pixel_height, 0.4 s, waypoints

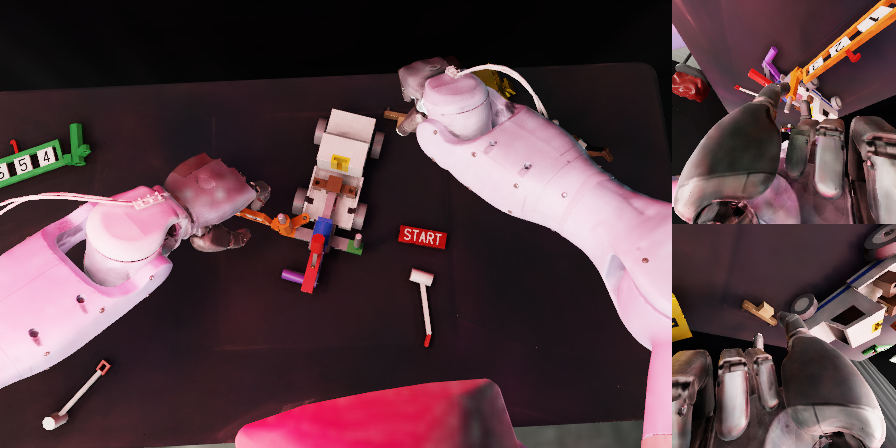R 118 889 371, -2 100 -2, -18 -3 -98, 40, tips -55 -64 200, -50 -113 201, -28 -75 101, -8 -76 93, 11 -84 84. L -121 799 175, 16 99 -3, 35 -3 93, 28, tips -48 76 195, -46 113 194, -28 79 97, -7 80 91, 12 87 82. Camera 946, 0 98 20, 100 0 0

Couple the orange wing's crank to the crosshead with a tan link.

R406119019497501499502i500500500 L249219146500500500502t500500500i500500500m500500500r500500500
